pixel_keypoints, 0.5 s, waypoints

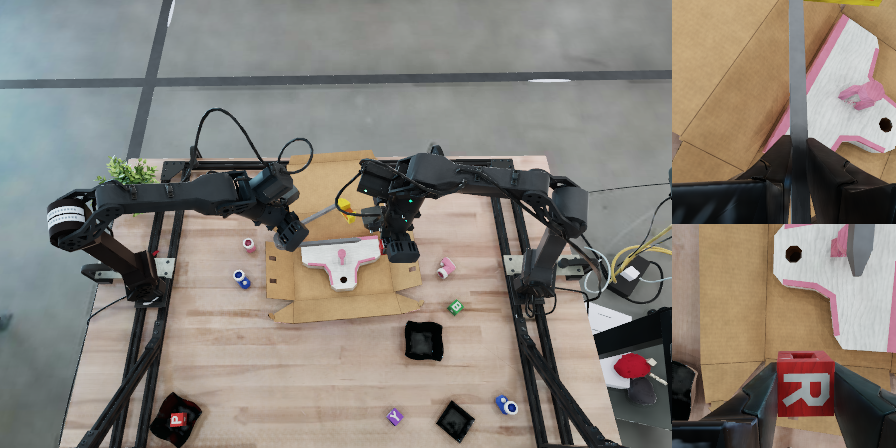R 112 47 955, -21 62 76, -14 -78 61, 26. L -92 1 996, 52 24 82, 56 63 -54, 9. Camera 1041, 0 -43 -90

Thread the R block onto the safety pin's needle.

R554464512539526512537508506 L427480500463504503459497498
